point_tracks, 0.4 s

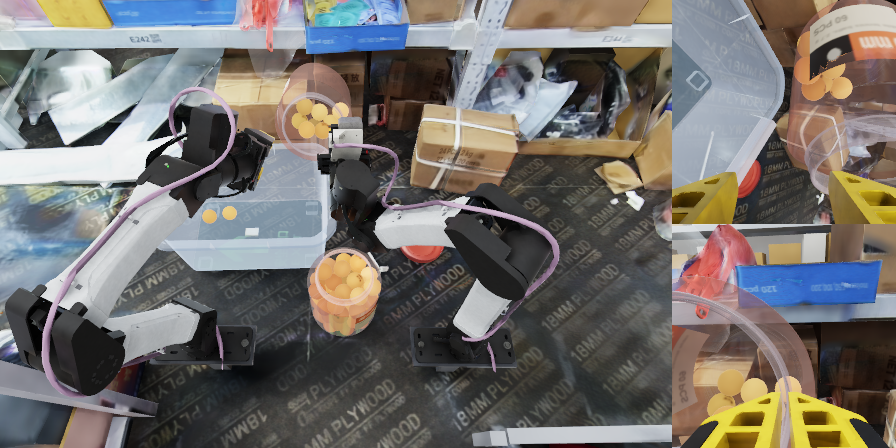R 14 -187 788, -2 -91 42, 100 -2 1, 3. L -145 -132 775, 31 -30 90, 41 -82 -41, 47. Camera 1011, 0 -50 -86
0: (345.1, 181.9, 0.738)
1: (337.2, 130.1, 0.788)
2: (349.0, 130.0, 0.789)
10: (227.9, 166.9, 0.667)
11: (267.9, 141.3, 0.761)
12: (256.6, 171.6, 0.789)

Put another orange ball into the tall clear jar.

0: (345.1, 181.8, 0.738)
1: (338.2, 130.0, 0.788)
2: (348.2, 129.9, 0.788)
10: (223.9, 174.4, 0.719)
11: (259.8, 159.2, 0.826)
12: (245.2, 186.2, 0.843)
